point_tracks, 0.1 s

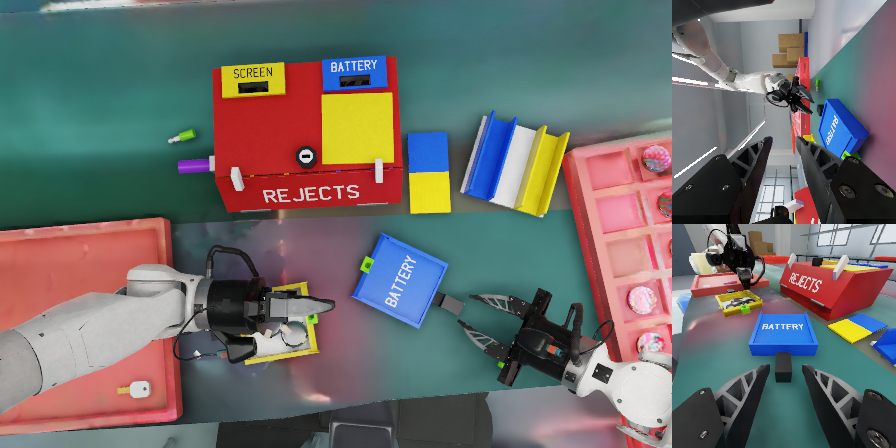R 211 139 805, -76 -32 57, 43 -90 6, 41. L -17 113 733, 100 1 -6, 6 8 100, 30. Camera 868, -5 -9 -99
0: (548.1, 348.7, 0.737)
1: (463.6, 331.4, 0.803)
2: (479.6, 295.8, 0.807)
10: (240.2, 302.2, 0.740)
11: (325.3, 302.3, 0.757)
12: (322.5, 305.0, 0.708)

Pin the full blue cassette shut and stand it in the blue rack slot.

0: (547.1, 348.2, 0.742)
1: (463.3, 330.9, 0.808)
2: (479.0, 295.8, 0.812)
10: (240.2, 302.1, 0.739)
11: (325.4, 302.3, 0.758)
12: (322.5, 305.0, 0.707)
